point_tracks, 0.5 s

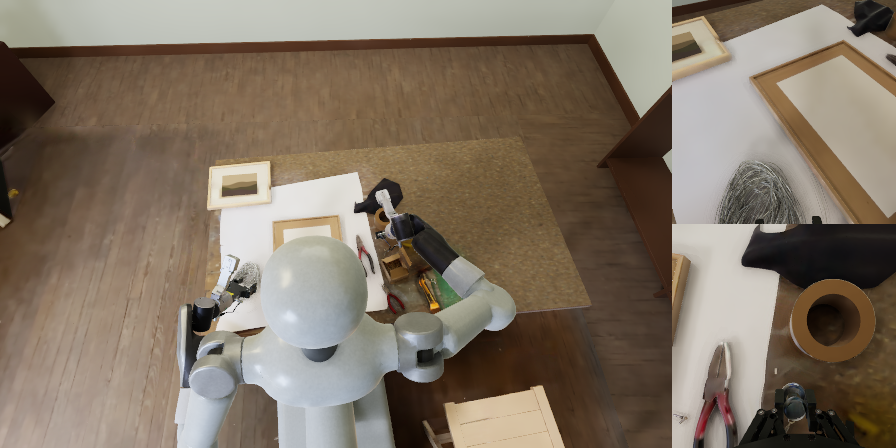R 181 37 1452, -11 9 99, 96 -26 13, 20. L -311 208 1329, 28 -21 94, 92 33 -21, 46. Camera 1355, -1 -49 -87
0: (391.6, 231.3, 1.333)
1: (378.8, 235.0, 1.449)
2: (388.5, 232.3, 1.454)
10: (227.8, 297.2, 1.217)
11: (255.1, 287.3, 1.323)
12: (238.5, 280.4, 1.336)

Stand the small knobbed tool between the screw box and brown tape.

0: (389.8, 232.4, 1.360)
1: (380.6, 237.9, 1.477)
2: (385.5, 236.5, 1.479)
10: (227.8, 297.2, 1.217)
11: (255.2, 287.3, 1.323)
12: (238.4, 280.3, 1.336)
